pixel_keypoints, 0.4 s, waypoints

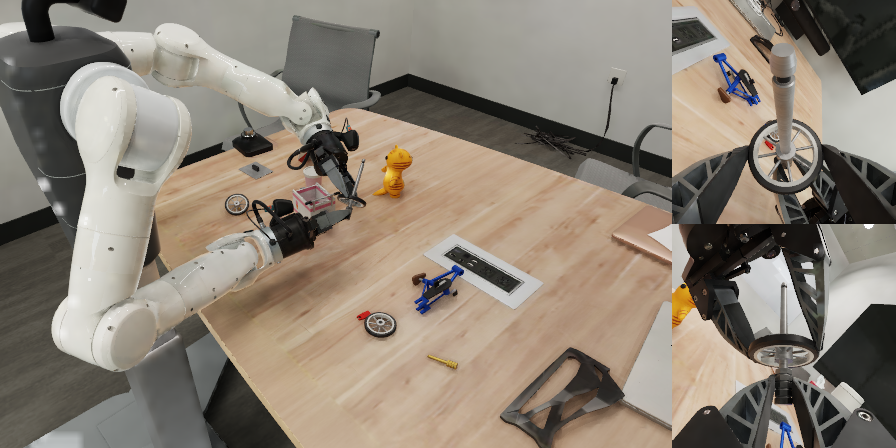R 19 -16 1058, 89 -39 26, 22 -15 -96, 14. L 27 -56 1071, 41 80 -43, -36 -29 -89, 63. Camera 752, 0 -81 -58

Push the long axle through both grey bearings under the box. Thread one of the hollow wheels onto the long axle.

R458522500508490494510488507 L490398499504448492520472506
